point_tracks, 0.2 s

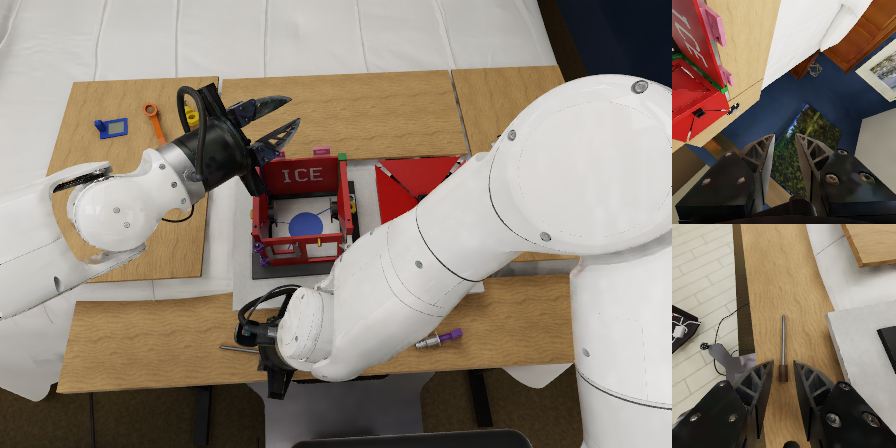R -109 203 684, -46 35 82, 12 -89 44, 23. L -65 -150 565, 71 -55 45, -38 -83 -42, 25. Camera 735, 0 -44 -90
0: (296.9, 340.1, 0.586)
1: (265.9, 363.0, 0.674)
2: (270.9, 335.6, 0.694)
10: (212.5, 154.5, 0.512)
11: (280.3, 95.9, 0.556)
12: (294.5, 127.2, 0.575)

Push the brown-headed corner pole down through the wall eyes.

0: (292.3, 341.6, 0.598)
1: (262.4, 363.7, 0.687)
2: (267.3, 337.3, 0.706)
10: (212.6, 154.4, 0.511)
11: (280.4, 95.7, 0.556)
12: (294.7, 127.1, 0.574)
